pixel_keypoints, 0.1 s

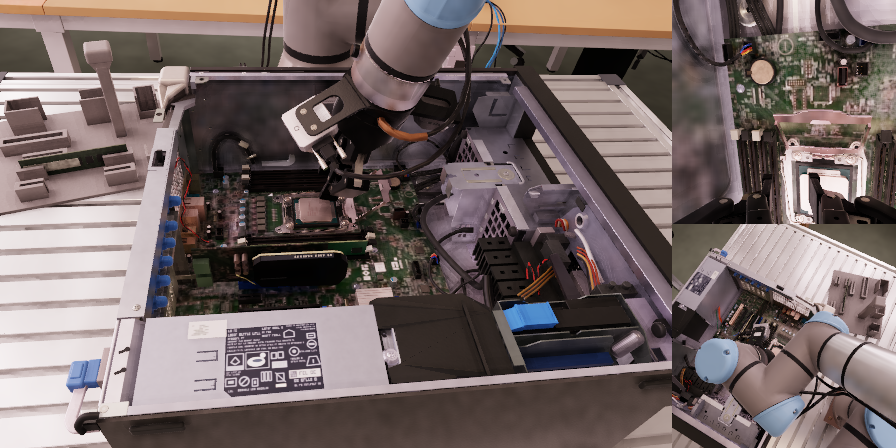R -8 -57 637, -33 48 81, 4 87 -50, 33. Camera 474, 7 -69 -72

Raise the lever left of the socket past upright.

R527340509492413502494450512
